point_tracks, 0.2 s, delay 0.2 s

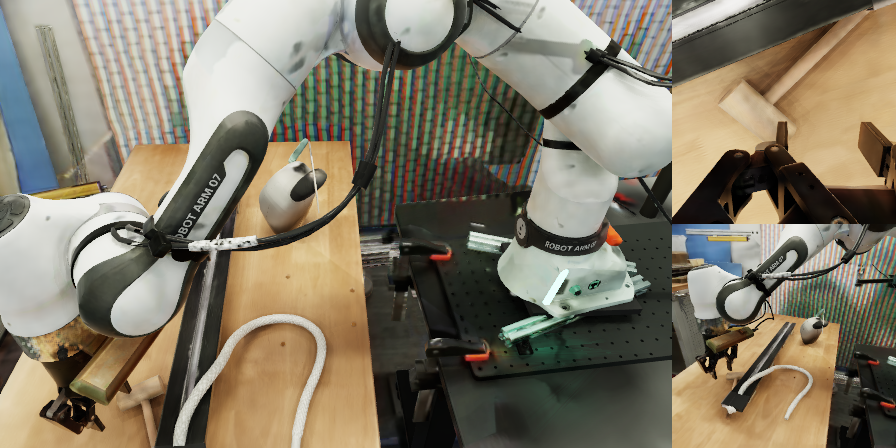R -319 257 683, 3 76 65, -30 62 -72, 52. Camera 707, 0 -76 -65
0: (78.6, 356.1, 0.605)
1: (125.8, 383.8, 0.709)
2: (93.0, 429.8, 0.657)

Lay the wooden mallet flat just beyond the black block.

0: (86.5, 342.3, 0.622)
1: (120.0, 370.4, 0.727)
2: (108.1, 415.8, 0.672)
